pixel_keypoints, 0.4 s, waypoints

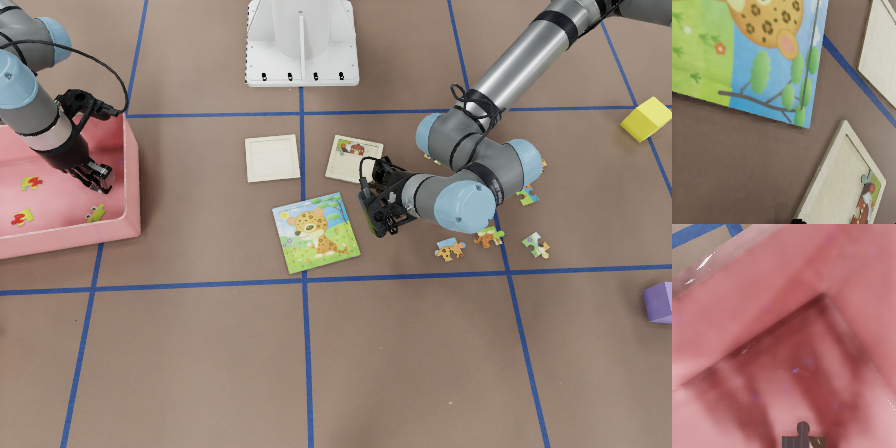R -485 -81 894, -4 41 91, 93 35 -11, 40. L 80 -84 918, -37 -20 91, -36 -87 -33, 0. Camera 815, 4 -41 -91

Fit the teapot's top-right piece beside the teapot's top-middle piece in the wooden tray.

R232391500258438497268443502 L567451500537432499541449501
